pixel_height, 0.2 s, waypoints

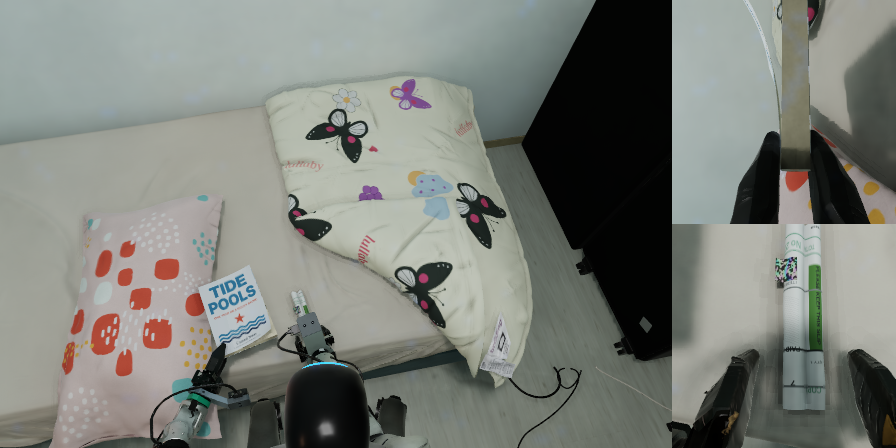R -71 1216 361, -27 65 71, 93 -1 36, 55. L -270 1115 291, 30 11 95, -5 99 -10, 15. Camera 1248, 0 87 49, 100 0 0

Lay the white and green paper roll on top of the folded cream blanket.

R312334020499500501499 L223350133500500500485
